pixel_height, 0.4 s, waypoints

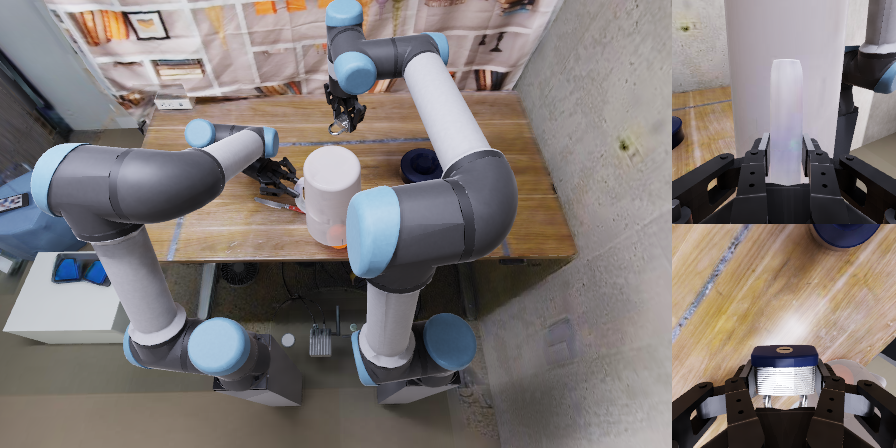R 11 701 718, 1 100 -1, 66 -1 -75, 49. L -126 819 580, 86 21 -46, -47 0 -88, 26. Camera 1011, -2 87 49, 100 2 0

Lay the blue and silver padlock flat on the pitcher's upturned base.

R345124310500500500460 L303203117500500500475
